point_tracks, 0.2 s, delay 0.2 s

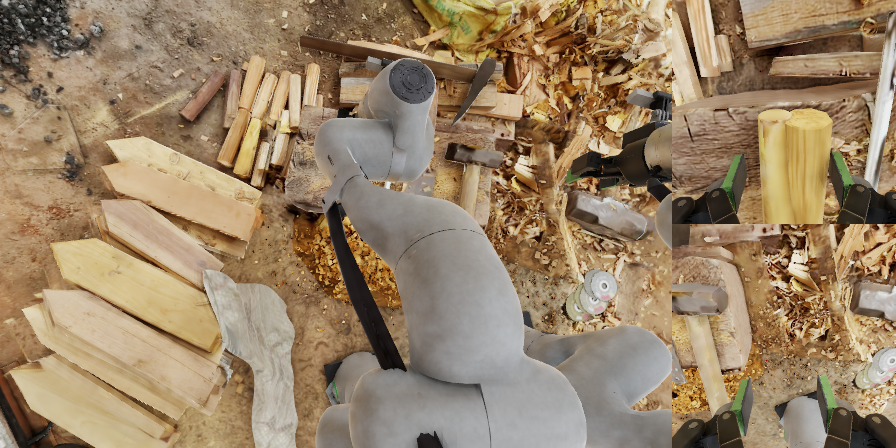R 476 -85 758, -10 9 99, 98 19 8, 61. L 58 -207 906, -14 -2 99, 97 18 15, 76. Camera 1031, 9 -9 -99
0: (642.1, 163.6, 0.639)
1: (568.0, 174.5, 0.755)
2: (607.6, 183.0, 0.761)
10: (374.6, 119.8, 0.788)
11: (382.3, 137.0, 0.913)
12: (341.2, 127.9, 0.899)

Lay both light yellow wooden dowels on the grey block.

0: (642.3, 163.6, 0.639)
1: (568.2, 174.5, 0.755)
2: (607.8, 183.0, 0.761)
10: (382.4, 111.6, 0.719)
11: (389.4, 131.8, 0.845)
12: (345.3, 121.7, 0.831)
